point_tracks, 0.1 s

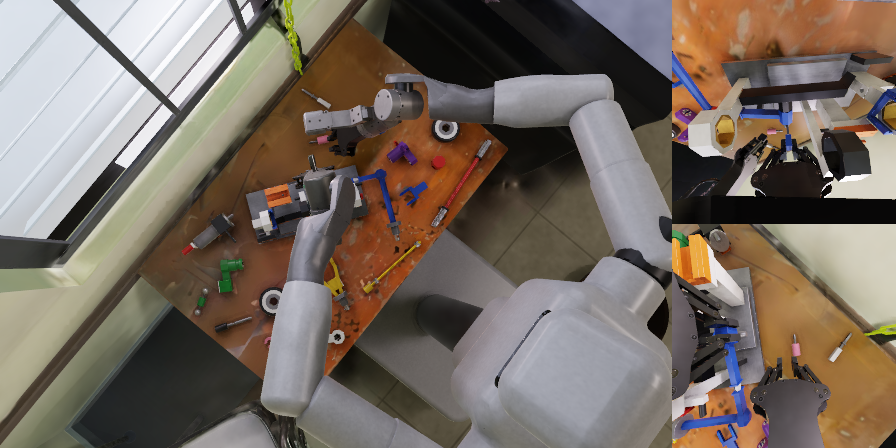R -7 -182 1292, -50 16 85, -16 -98 9, 18. L -50 -110 1235, -11 -23 97, -96 27 -5, 10. Camera 1330, 1 -7 -100
0: (361.1, 127.5, 1.190)
1: (334.0, 151.7, 1.290)
2: (331.4, 135.6, 1.294)
10: (317.5, 182.1, 1.119)
11: (306.3, 175.1, 1.234)
12: (319.4, 171.5, 1.236)

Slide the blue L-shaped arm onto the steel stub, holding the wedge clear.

0: (361.1, 127.6, 1.190)
1: (334.0, 151.7, 1.290)
2: (331.4, 135.8, 1.294)
10: (318.0, 183.3, 1.125)
11: (309.4, 176.3, 1.241)
12: (318.2, 173.8, 1.241)
